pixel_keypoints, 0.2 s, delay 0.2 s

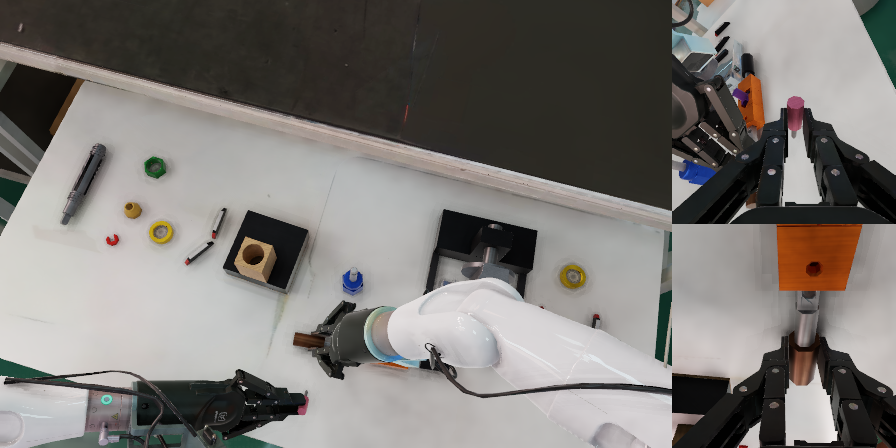R -32 199 903, -42 24 87, -17 93 -34, 22. L -62 276 824, 91 11 40, -26 90 36, 13. Camera 931, 0 -35 -94

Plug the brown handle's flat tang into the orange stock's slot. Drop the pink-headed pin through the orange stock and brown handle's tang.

R519673499489662499486695500 L383771500458775497462760502
